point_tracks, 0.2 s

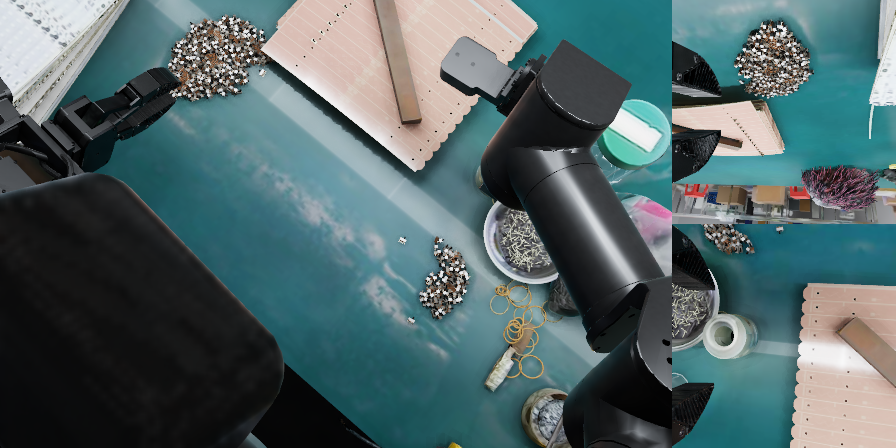R 225 -84 1077, 0 16 99, 58 -81 14, 82. L -216 -169 1057, 61 -52 59, 35 -49 -80, 30. Camera 1158, 0 -17 -99
0: (532.8, 133.6, 0.959)
1: (489.2, 190.4, 1.070)
2: (532.4, 127.6, 1.084)
10: (90.1, 133.4, 0.986)
11: (168.6, 77.6, 1.037)
12: (161.1, 102.1, 1.077)

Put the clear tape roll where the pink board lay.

0: (530.6, 136.3, 0.969)
1: (487.4, 192.5, 1.081)
2: (530.4, 130.0, 1.095)
10: (90.0, 133.5, 0.986)
11: (168.6, 77.9, 1.038)
12: (161.1, 102.2, 1.077)
